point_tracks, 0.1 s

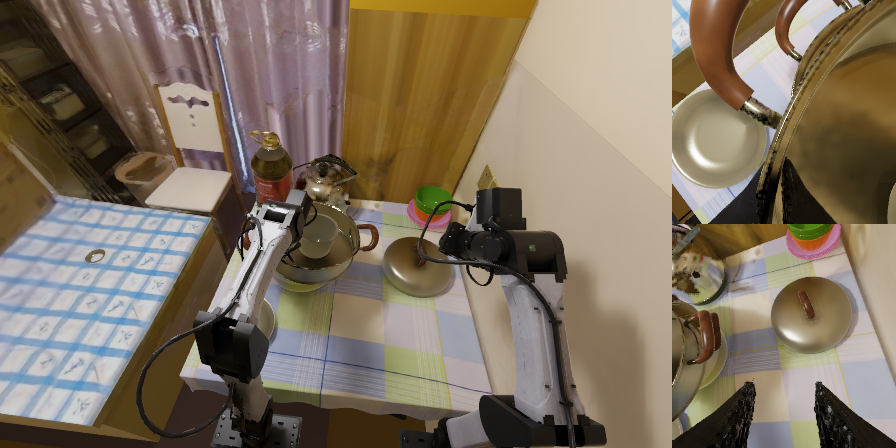R 267 47 654, -3 4 100, 92 40 2, 41. L -178 83 768, -42 36 83, 71 -45 55, 8. Camera 870, 3 -69 -72
0: (478.7, 246.4, 0.534)
1: (438.8, 239.0, 0.653)
2: (462.8, 249.5, 0.654)
10: (282.2, 241.1, 0.668)
11: (275.0, 252.0, 0.776)
12: (266.4, 257.2, 0.761)

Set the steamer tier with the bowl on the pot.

0: (478.7, 246.3, 0.534)
1: (438.8, 239.0, 0.653)
2: (462.9, 249.5, 0.654)
10: (277.5, 219.0, 0.667)
11: (273.2, 228.2, 0.780)
12: (267.2, 232.2, 0.771)
